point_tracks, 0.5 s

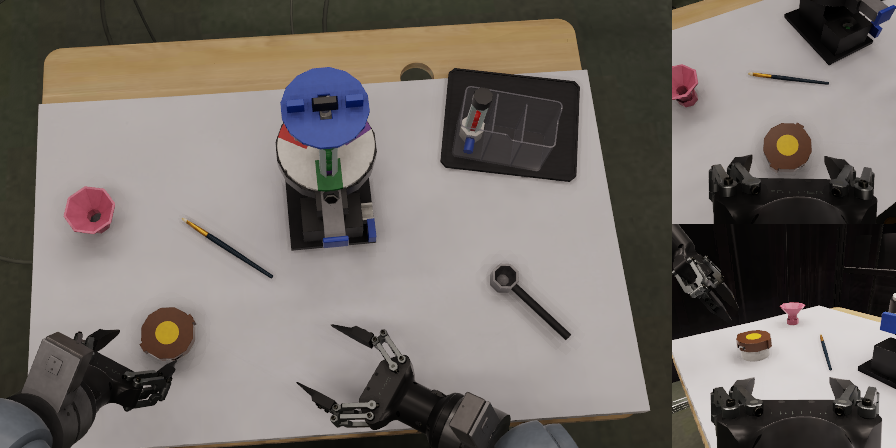R -22 164 1089, -82 -34 46, 51 -80 31, 81. L -231 151 1066, 25 -18 95, 89 43 -15, 80. Camera 1147, 0 -32 -95
0: (401.3, 398.2, 1.034)
1: (296.9, 391.6, 1.073)
2: (339.0, 322.0, 1.105)
10: (95.0, 383.7, 0.952)
11: (180.9, 367.5, 1.059)
12: (110.1, 330.0, 1.074)

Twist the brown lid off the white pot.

0: (342.9, 382.7, 1.071)
1: (241.7, 388.4, 1.099)
2: (274.1, 316.3, 1.131)
10: (95.1, 384.1, 0.952)
11: (180.8, 367.6, 1.059)
12: (110.1, 330.3, 1.074)
